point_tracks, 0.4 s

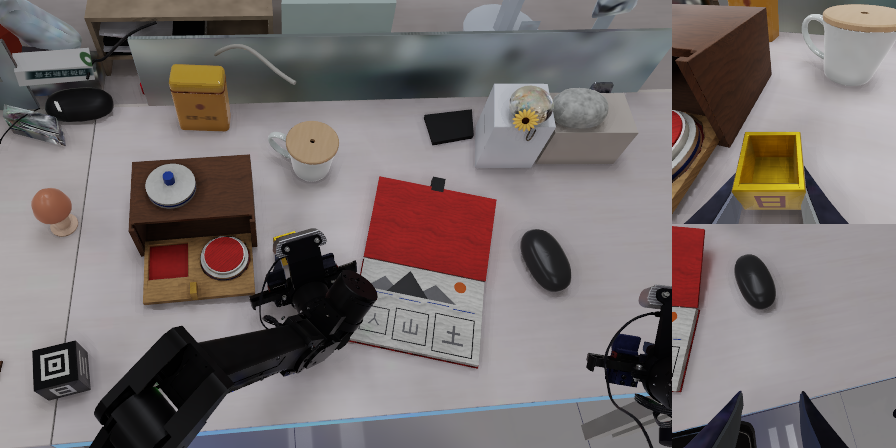R 383 158 742, 4 -17 98, 99 16 -2, 39. L -76 48 939, -37 -60 71, 93 -28 24, 38. Camera 865, 7 -50 -86
0: (683.7, 388.4, 0.624)
1: (609.5, 342.9, 0.743)
2: (655.4, 350.3, 0.742)
10: (314.9, 304.8, 0.854)
11: (306.4, 248.4, 0.946)
12: (272.8, 258.9, 0.932)

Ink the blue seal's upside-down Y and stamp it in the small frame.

0: (683.4, 388.4, 0.624)
1: (609.1, 342.9, 0.743)
2: (655.5, 350.4, 0.742)
10: (314.7, 306.0, 0.855)
11: (312.4, 247.5, 0.950)
12: (266.2, 262.0, 0.930)
